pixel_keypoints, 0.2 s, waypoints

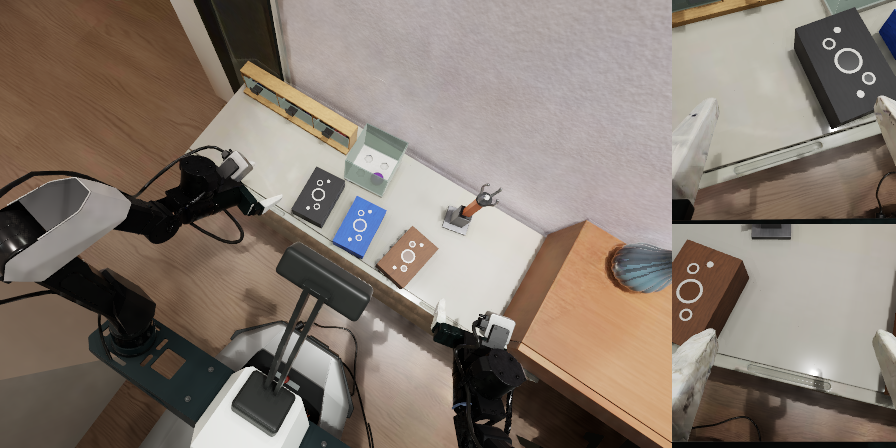R 268 181 702, 26 -58 77, 94 34 -6, 101. L -164 -95 776, 62 -35 70, 64 74 -20, 100. Camera 888, 0 -25 -97

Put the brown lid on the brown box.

R645728485610629486672661484 L381460496445465495410405497
